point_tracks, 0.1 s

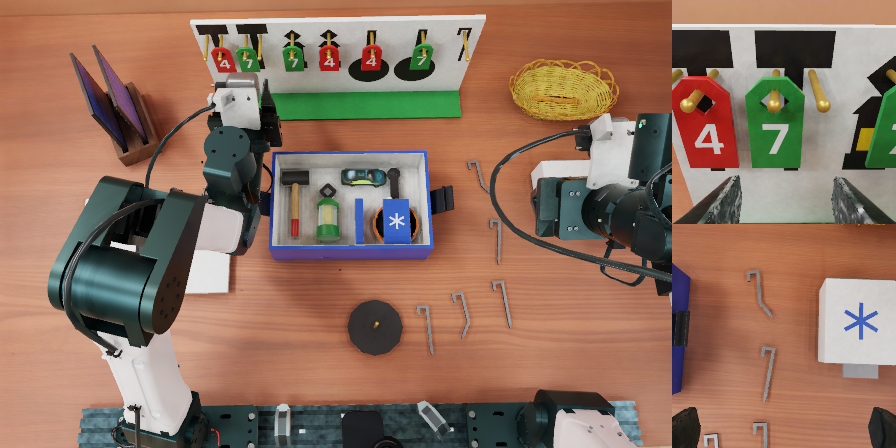R 290 -33 618, -1 -20 98, 100 -4 0, 81. L -132 -212 769, 2 -91 40, 100 1 -3, 45. Camera 795, -1 -32 -95
0: (624.8, 215.3, 0.500)
1: (528.4, 199.5, 0.618)
2: (609.0, 196.2, 0.618)
10: (243.9, 153.9, 0.721)
11: (272.1, 87.7, 0.768)
12: (230.5, 87.6, 0.770)

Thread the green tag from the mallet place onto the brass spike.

0: (624.8, 215.1, 0.500)
1: (528.5, 199.5, 0.618)
2: (608.8, 196.3, 0.618)
10: (246.7, 150.4, 0.726)
11: (273.3, 84.0, 0.772)
12: (231.6, 84.3, 0.773)
